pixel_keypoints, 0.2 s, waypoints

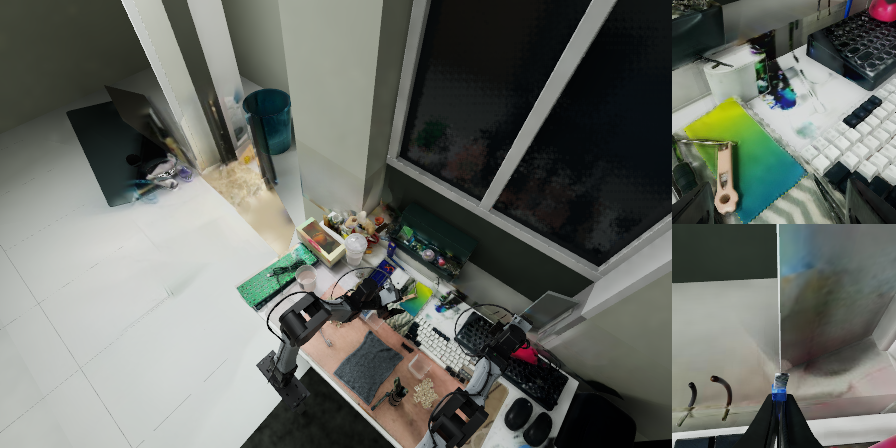R 639 367 1209, 64 -25 73, 70 58 -42, 5. L 239 296 1258, 92 11 39, 15 80 -58, 64. Camera 1301, 0 -59 -81

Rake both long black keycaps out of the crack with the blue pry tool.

R664676507671650504675654508 L535616499566630502561603496
